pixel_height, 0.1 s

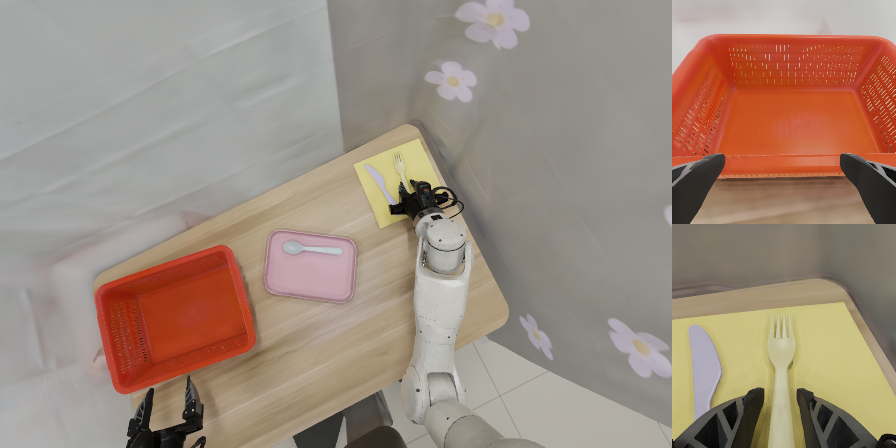R 187 876 214, -18 67 72, 97 0 24, 26. L -364 770 -268, -21 60 77, 96 -3 29, 82. Camera 906, 0 99 13, 100 0 0

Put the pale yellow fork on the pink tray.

R405184017499500500499
